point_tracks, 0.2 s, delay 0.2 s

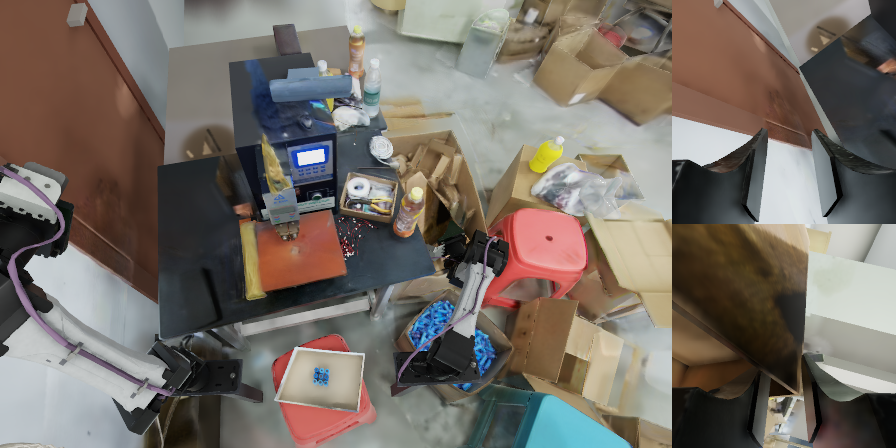R 432 9 1303, -29 -70 66, -20 -63 -75, 26. L -444 -29 544, -4 -69 72, 83 38 42, 39. Camera 951, -1 -50 -87
0: (468.0, 250.3, 1.224)
1: (450.5, 230.2, 1.320)
2: (451.1, 222.6, 1.285)
10: (3.7, 264.6, 0.457)
11: (74.6, 212.8, 0.556)
12: (30.9, 197.6, 0.531)

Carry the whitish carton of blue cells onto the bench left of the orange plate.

0: (483.9, 246.7, 1.126)
1: (463.1, 225.7, 1.222)
2: (464.6, 217.0, 1.187)
10: (89.1, 246.7, 0.543)
11: (143.2, 233.0, 0.664)
12: (111.8, 220.4, 0.654)
